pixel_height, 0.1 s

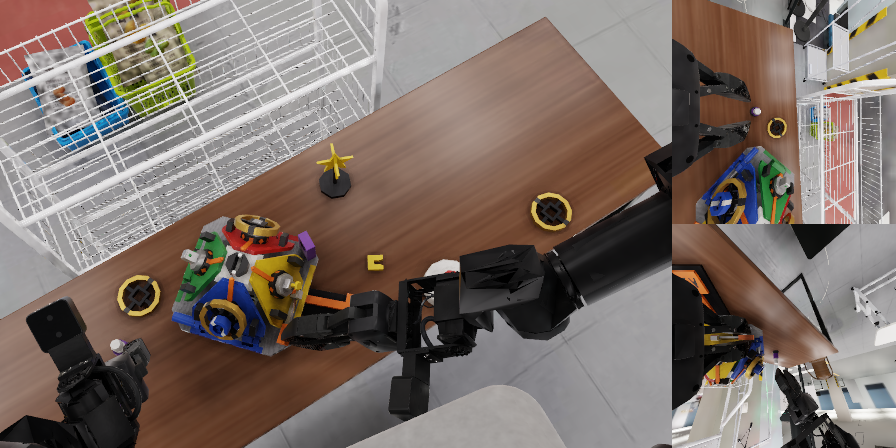R -63 966 198, -84 55 -2, -54 -82 16, 10. L -303 950 169, -24 87 44, 88 0 48, 38. Camera 1089, 0 93 36, 100 0 0

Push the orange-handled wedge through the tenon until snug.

R292335123501501500490 L115356140500500500501
